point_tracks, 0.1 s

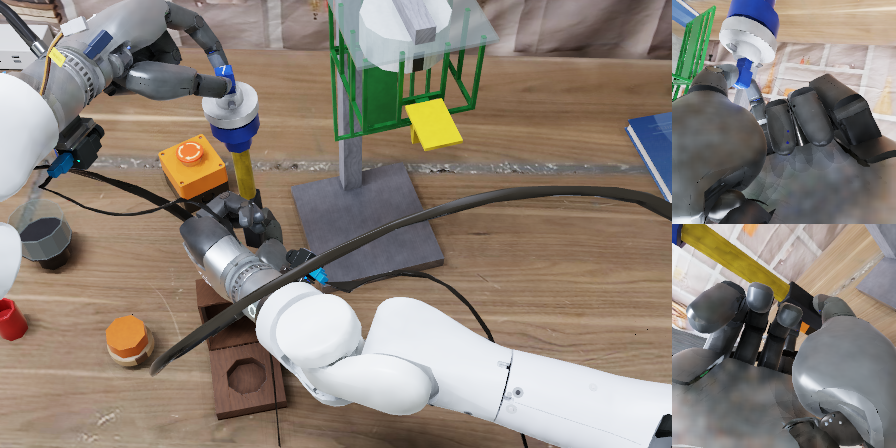R -99 -13 933, 23 -65 72, 97 20 -12, 18, tips -45 -146 237, -46 -176 238, -11 -127 172, 11 -127 167, 23 -134 139. L -108 -145 764, 57 32 75, -27 -79 55, 11, tips -66 154 217, -67 174 219, -32 148 127, -13 150 125, 2 166 111. Camera 892, -2 -61 -80
0: (218.3, 284.8, 0.846)
1: (236.7, 209.5, 0.935)
2: (267.7, 216.0, 0.931)
3: (-0.045, -0.146, 0.237)
4: (-0.046, -0.176, 0.238)
5: (-0.011, -0.127, 0.172)
6: (0.011, -0.127, 0.167)
7: (0.023, -0.134, 0.139)
10: (129.2, 9.0, 0.674)
11: (221.8, 63.6, 0.772)
12: (227.8, 85.6, 0.756)
13: (-0.066, 0.154, 0.217)
14: (-0.067, 0.174, 0.219)
15: (-0.032, 0.148, 0.127)
16: (-0.013, 0.150, 0.125)
17: (0.002, 0.166, 0.111)

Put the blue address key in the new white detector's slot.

0: (218.3, 284.7, 0.846)
1: (244.0, 211.1, 0.934)
2: (260.2, 214.4, 0.932)
4: (-0.045, -0.176, 0.237)
10: (130.8, 15.0, 0.679)
11: (223.6, 72.2, 0.774)
12: (227.6, 86.4, 0.763)
14: (-0.067, 0.174, 0.218)
15: (-0.032, 0.148, 0.128)
